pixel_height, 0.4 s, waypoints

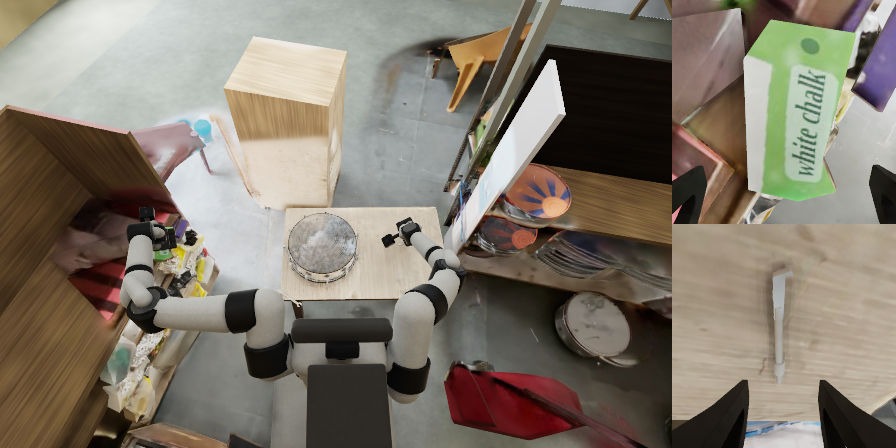R 335 1288 701, 28 93 24, -37 -13 92, 37. L -588 1098 561, -26 90 34, 94 16 29, 89. Camera 1344, 2 86 51, 100 -2 0

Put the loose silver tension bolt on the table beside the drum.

R409237031500500500501 L157243246500500500501
